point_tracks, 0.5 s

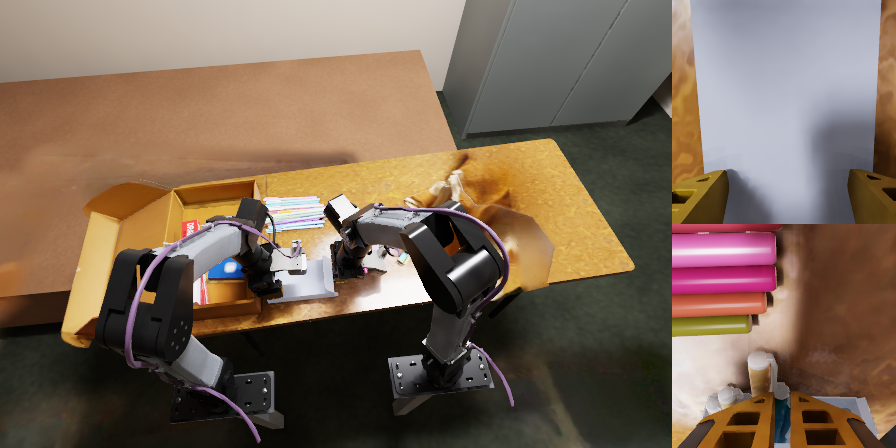R 8 126 906, -26 56 79, 15 83 -54, 4. L -136 130 883, 34 48 81, 9 84 -54, 60. Camera 854, -2 -53 -85
0: (353.7, 250.5, 0.811)
1: (338.6, 270.5, 0.912)
2: (340.2, 279.3, 0.899)
10: (253.6, 257.8, 0.786)
11: (279.5, 293.7, 0.861)
12: (279.3, 263.2, 0.904)

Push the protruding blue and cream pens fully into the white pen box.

0: (375.8, 246.5, 0.811)
1: (346.5, 265.8, 0.900)
2: (347.9, 274.7, 0.887)
10: (253.2, 259.1, 0.787)
11: (278.7, 295.2, 0.863)
12: (278.4, 264.5, 0.906)
